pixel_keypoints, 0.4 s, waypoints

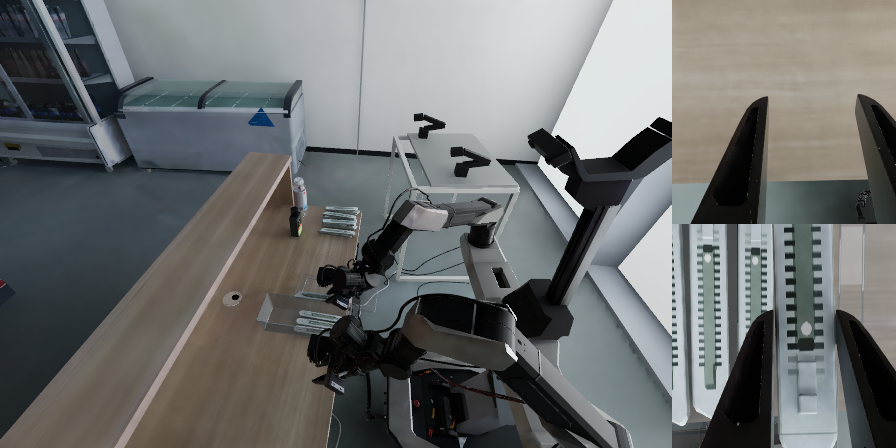R -23 227 935, -62 44 65, 17 -73 66, 22. L -44 356 721, -70 47 53, 17 -62 77, 33. Camera 864, 0 -78 -62

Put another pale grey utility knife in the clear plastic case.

R518599493491620502493612486 L519704500484703504480740496
